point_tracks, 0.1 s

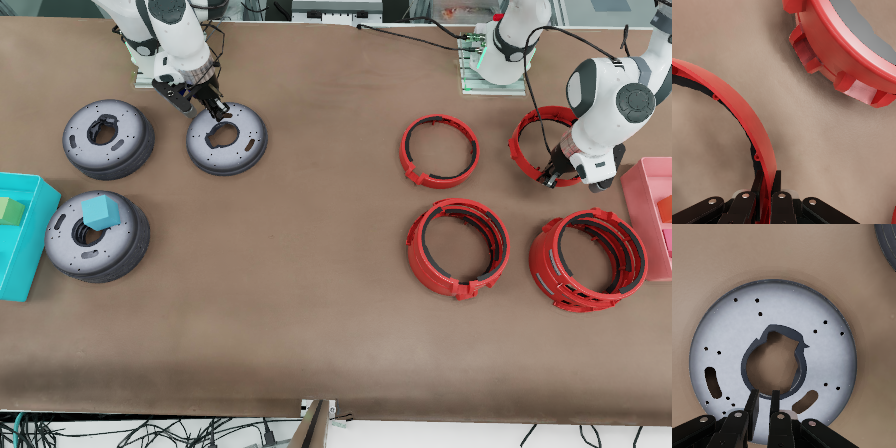R -320 -292 1081, -1 33 94, -76 -62 21, 13. L 537 -121 1043, 3 27 96, -51 83 -22, 10. Camera 1056, 0 -33 -95
0: (203.4, 86.0, 0.968)
1: (221.2, 118.6, 1.078)
2: (212.7, 111.7, 1.085)
10: (567.5, 157.3, 0.928)
11: (541.3, 182.0, 1.040)
12: (545.8, 172.8, 1.046)

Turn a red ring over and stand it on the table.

0: (204.2, 87.8, 0.975)
1: (223.6, 117.8, 1.088)
2: (212.0, 114.7, 1.091)
10: (554.7, 172.7, 0.987)
11: (531.7, 192.9, 1.100)
12: (534.7, 186.9, 1.104)
